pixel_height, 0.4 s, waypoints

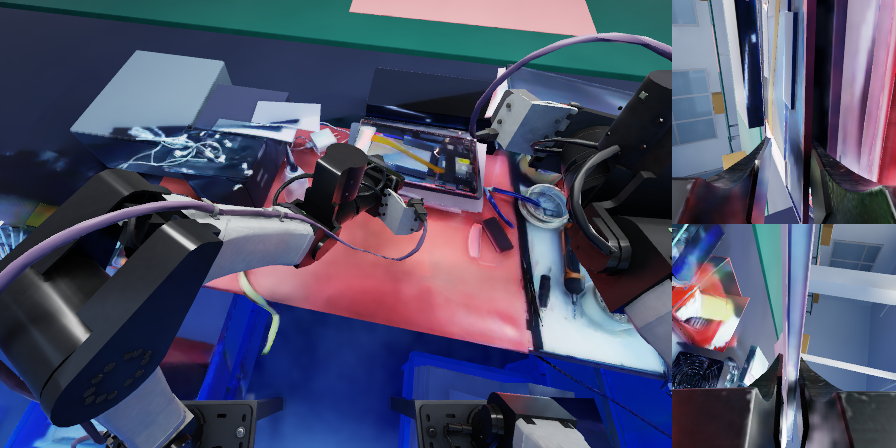R 348 277 291, 40 26 88, 11 -97 24, 8. L 79 458 371, 66 36 66, -13 92 -37, 29. Camera 558, 0 88 47, 100 0 0

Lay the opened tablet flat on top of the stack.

R611125281500500500492 L371182090499499500499
